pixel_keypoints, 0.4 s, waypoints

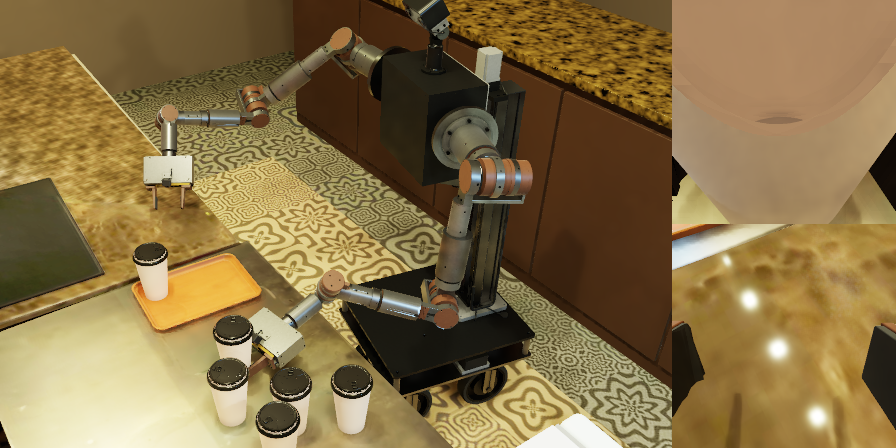R -499 -58 2287, 4 98 -18, -100 3 -5, 72. L -226 328 1795, -71 55 -45, -69 -41 60, 68. Base. Camera 1338, 0 -83 -56

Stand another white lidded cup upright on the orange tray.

R334413500351471500317472500 L442655496393688494415714497 B500500500
